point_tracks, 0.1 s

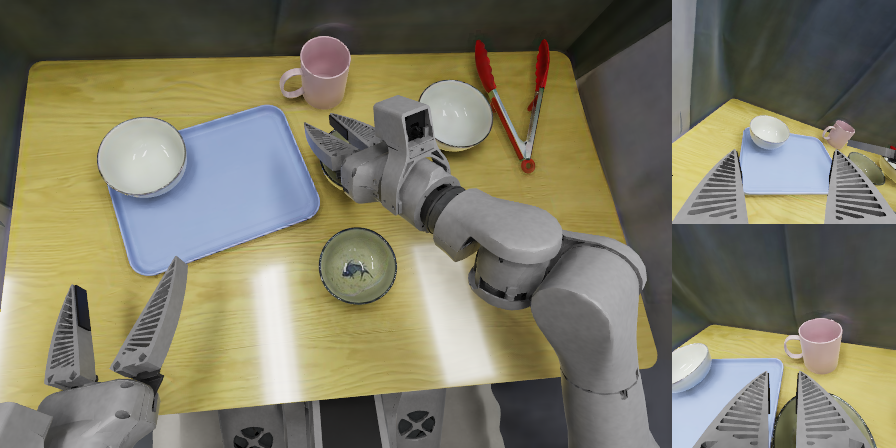R -19 -143 599, -55 -51 66, 83 -40 38, 35. L -230 64 446, -9 -78 62, 95 -26 -19, 119. Camera 640, 7 -29 -96
0: (372.7, 160.2, 0.520)
1: (307.3, 133.2, 0.589)
2: (339.0, 121.5, 0.610)
10: (96.9, 396.0, 0.372)
11: (182.5, 267.1, 0.433)
12: (74.7, 296.2, 0.459)

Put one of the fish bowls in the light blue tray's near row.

0: (399.3, 163.4, 0.521)
1: (331.3, 137.0, 0.592)
2: (362.8, 125.2, 0.613)
10: (96.9, 396.0, 0.372)
11: (182.4, 267.1, 0.433)
12: (74.7, 296.1, 0.459)
